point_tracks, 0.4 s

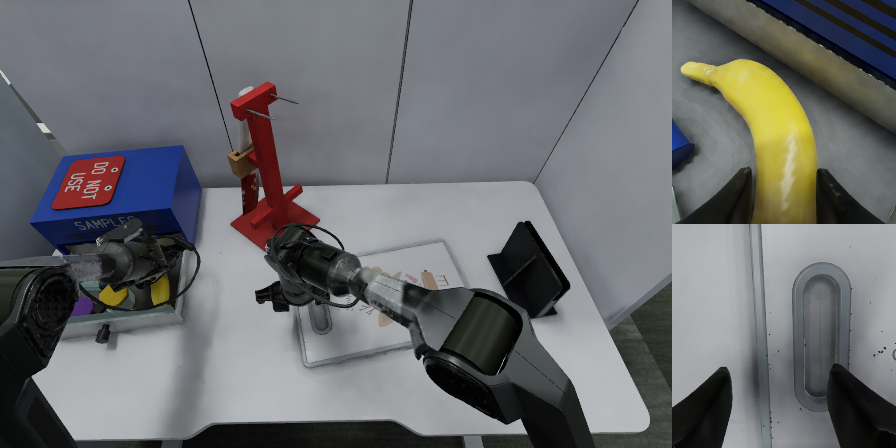R -63 148 694, -2 50 87, 98 -16 11, 48. L -392 93 787, -38 18 91, 74 -53 42, 33. Camera 699, -2 -63 -78
0: (298.1, 279.2, 0.590)
1: (284.6, 305.8, 0.690)
2: (320.5, 299.1, 0.698)
10: (148.3, 263.0, 0.679)
11: (164.3, 260.6, 0.798)
12: (141.0, 275.0, 0.777)

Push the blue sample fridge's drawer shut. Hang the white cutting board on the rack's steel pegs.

0: (298.0, 279.2, 0.590)
1: (284.3, 305.8, 0.690)
2: (320.9, 298.9, 0.698)
10: (148.3, 264.4, 0.681)
11: (166.9, 260.5, 0.803)
12: (137.5, 278.8, 0.775)
